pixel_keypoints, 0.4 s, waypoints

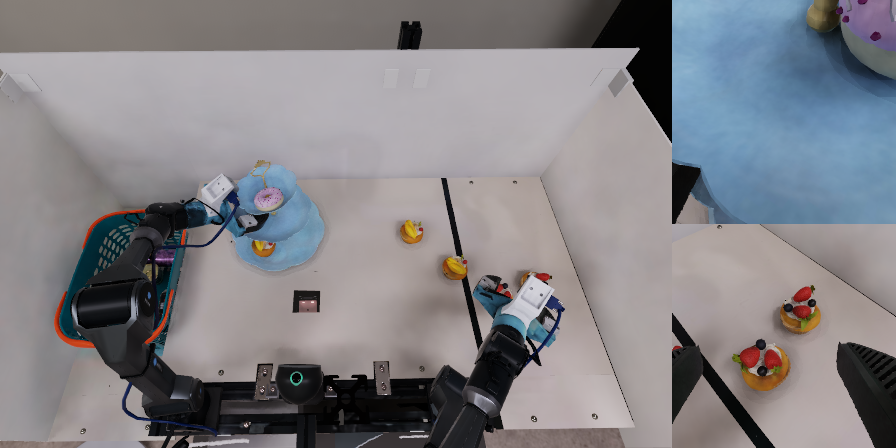R 399 160 809, 51 -24 82, 77 54 -33, 93. L -212 -51 956, 65 -18 74, 61 71 -36, 79. Camera 935, 1 -52 -85

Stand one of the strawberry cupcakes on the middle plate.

R674646499656585500707633498 L377485503429496502408454505
